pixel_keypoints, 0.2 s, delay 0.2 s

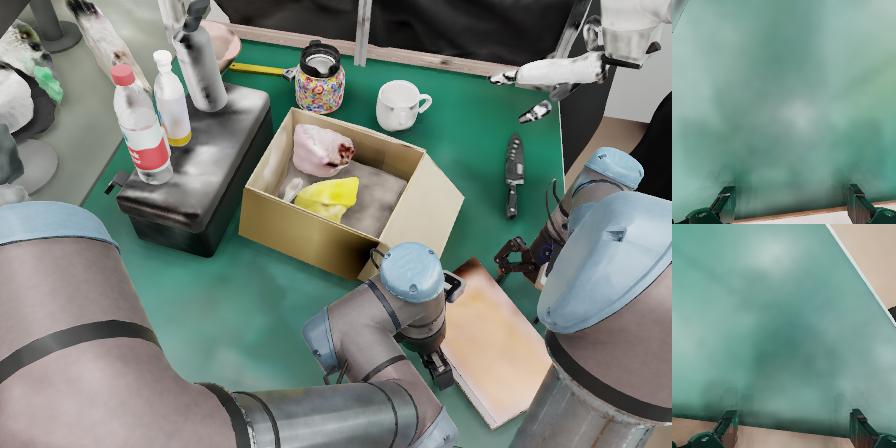R 323 143 1016, -28 74 61, 61 63 -47, 88. L 152 221 953, 20 53 82, -37 -74 57, 87. Camera 888, 3 -62 -78

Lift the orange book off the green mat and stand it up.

R724566485666600490709668485 L586652497582653497606739495
